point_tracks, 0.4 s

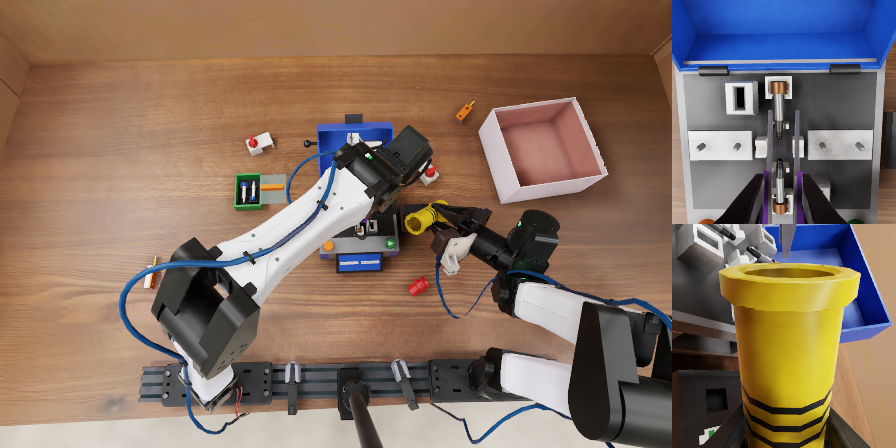R 192 -18 735, -71 -52 48, 19 -80 -57, 34. L 48 -46 709, -2 1 100, 100 -2 2, 19. Camera 787, 0 -31 -95
0: (490.3, 248.6, 0.677)
1: (430.0, 225.8, 0.750)
2: (439.5, 203.2, 0.719)
10: (368.3, 194.4, 0.589)
11: (371.7, 199.5, 0.709)
12: (351.1, 200.0, 0.709)

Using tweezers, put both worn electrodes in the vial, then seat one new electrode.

0: (490.3, 248.6, 0.677)
1: (431.0, 223.3, 0.747)
2: (438.4, 205.9, 0.723)
10: (366.4, 194.5, 0.597)
11: (370.4, 199.9, 0.717)
12: (350.0, 200.5, 0.716)
